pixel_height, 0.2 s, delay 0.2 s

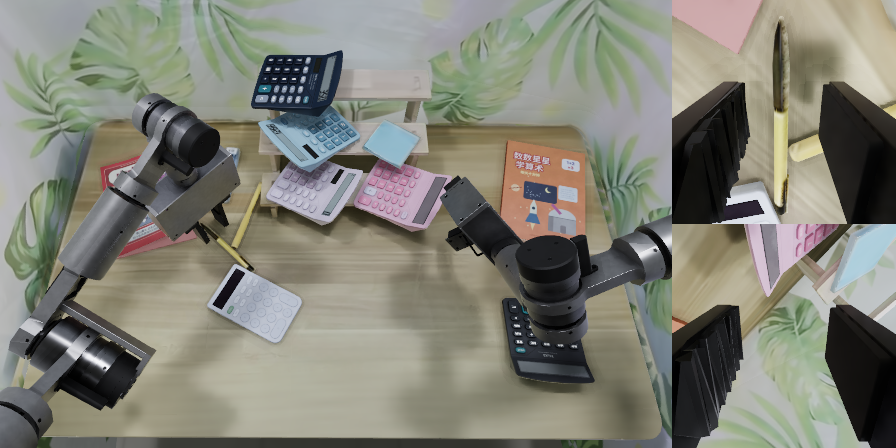R 202 619 368, -6 58 81, -69 -61 39, 42. L -213 738 379, 0 100 1, 67 -1 75, 34. Camera 779, 1 89 46, 100 -1 0

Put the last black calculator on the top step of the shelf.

R464199158500500500499 L214234016500499500466
